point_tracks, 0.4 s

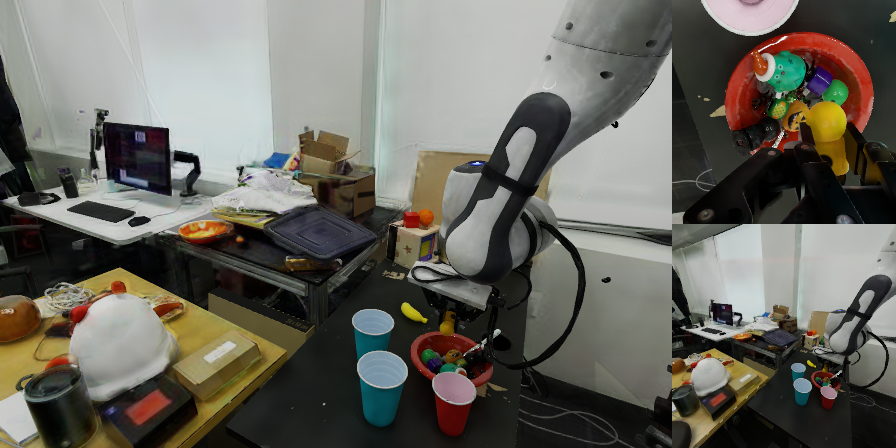R 236 205 745, 4 87 49, -81 -26 53, 27. Camera 618, 1 -93 -36
0: (456.9, 276.3, 0.686)
1: (460.8, 327.0, 0.733)
2: (438.8, 317.8, 0.758)

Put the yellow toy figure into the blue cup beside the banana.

0: (425.4, 263.6, 0.711)
1: (425.5, 313.6, 0.757)
2: (416.7, 310.2, 0.767)
